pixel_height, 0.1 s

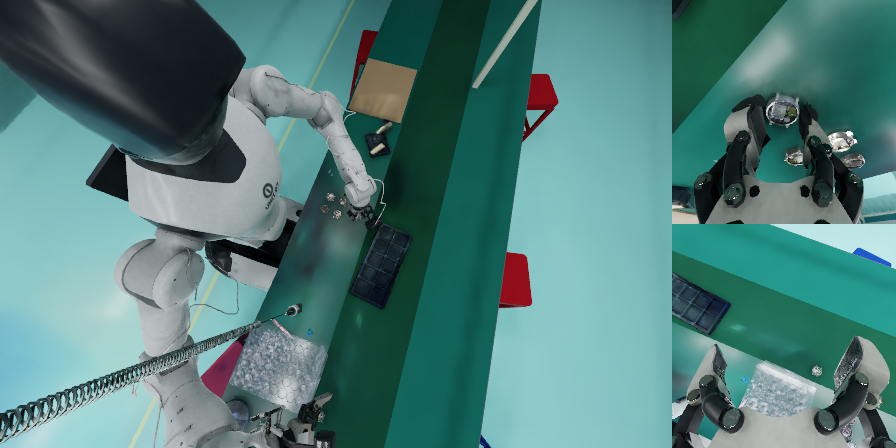R -9 649 -306, 80 60 2, 4 -3 -100, 120. L 95 995 341, 4 100 -8, -86 0 -51, 35. Camera 1010, -1 96 29, 100 1 0

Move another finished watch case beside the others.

L356209047500489500489
